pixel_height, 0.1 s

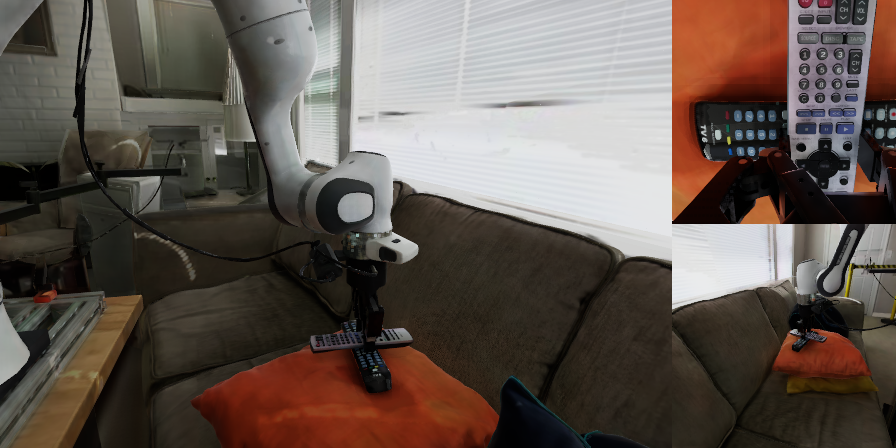R 62 394 593, 1 100 -7, -18 8 98, 50. Camera 622, 0 27 96, 100 -2 0

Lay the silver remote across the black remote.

R366345215501500498461
